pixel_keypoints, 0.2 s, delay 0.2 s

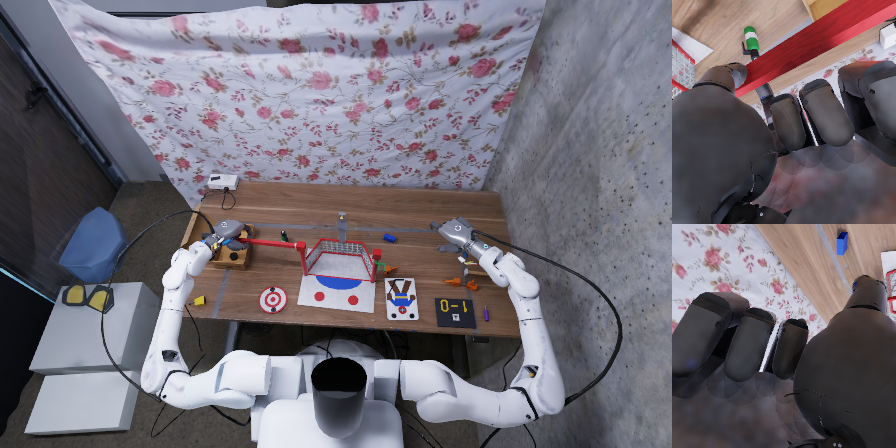R 362 51 1299, -10 18 98, 26 95 -15, 64, tips -47 -125 238, -48 -203 238, -13 -139 139, 5 -144 129, 24 -149 124. L -333 66 1402, 28 42 86, -5 -89 45, 9, tips -50 158 220, -51 176 222, -25 148 130, -6 152 122, 13 163 111. Camera 1426, -1 -57 -82

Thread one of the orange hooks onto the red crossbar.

R615513500598506499605536501t500500500i500499500 L409508497425525495425531499i500500500
